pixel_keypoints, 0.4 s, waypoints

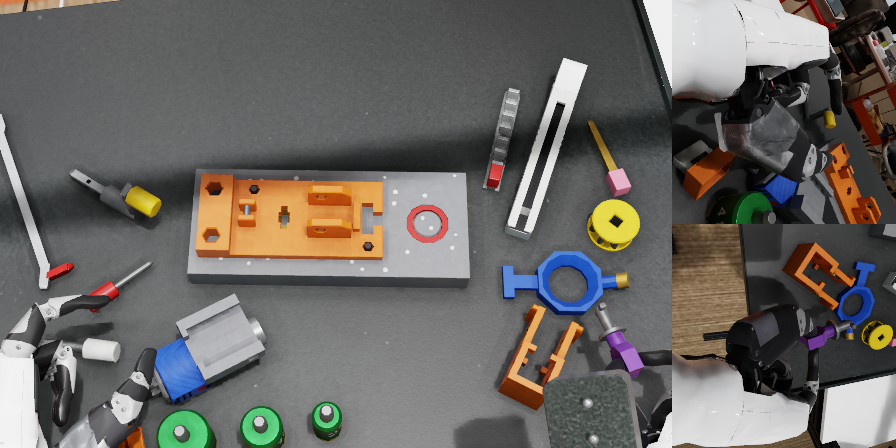R 219 102 718, -22 -37 90, 94 -32 9, 11, tips 10 90 181, 0 117 180, -11 82 116, -28 85 117, -46 87 119. L -154 77 691, 68 -59 43, 67 74 -5, 43, tips 6 -73 186, -4 -133 182, -16 -83 118, -33 -83 117, -51 -87 118. Camera 769, 0 -39 -92

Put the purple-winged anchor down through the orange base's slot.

R845756474707630454726600452t500500500 L150831500320712500256605501t500500500i500500500
